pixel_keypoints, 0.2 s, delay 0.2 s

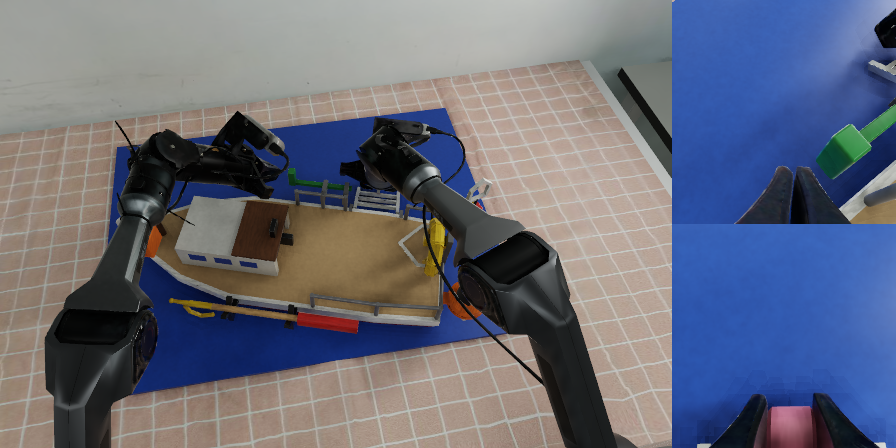R 83 -82 935, 6 12 99, 99 12 -8, 18. L -112 -88 855, 58 2 81, 65 58 -48, 0. Camera 779, 0 -54 -84

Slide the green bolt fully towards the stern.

R546397448540415455550417456 L383412500440430499432419501
